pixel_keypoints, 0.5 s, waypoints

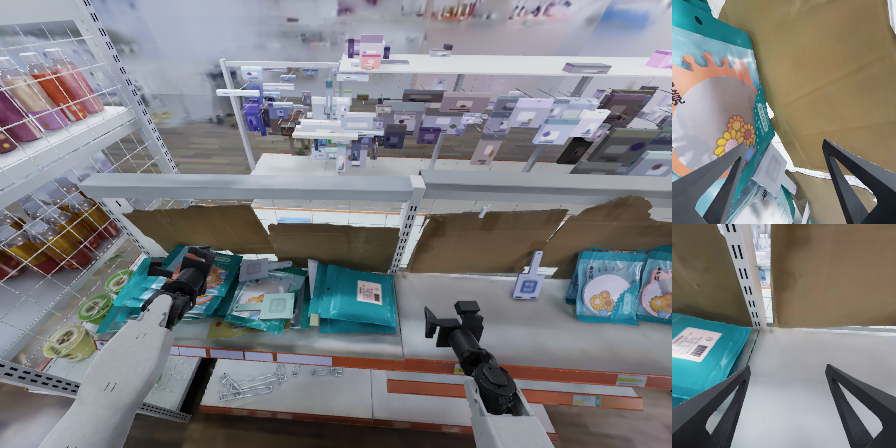R 297 240 639, -2 -38 93, 100 -1 2, 89. L -385 110 682, -13 -32 94, 39 -89 -25, 89. Base. Camera 723, 0 -71 -70

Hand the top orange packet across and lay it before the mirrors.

R630685500 L338569487363519501359571490 B500500500
